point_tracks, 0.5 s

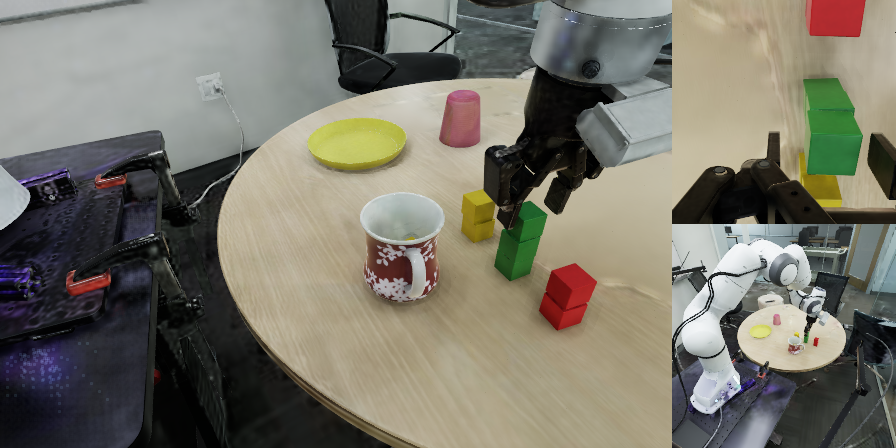R 213 -15 459, 5 70 71, -95 26 -19, 58. Camera 375, -9 -79 -61
0: (568.5, 113.6, 0.373)
1: (560.4, 201.9, 0.466)
2: (499.6, 219.9, 0.451)

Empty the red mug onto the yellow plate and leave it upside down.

0: (514.4, -8.4, 0.331)
1: (558.4, 112.4, 0.408)
2: (454.0, 143.1, 0.404)
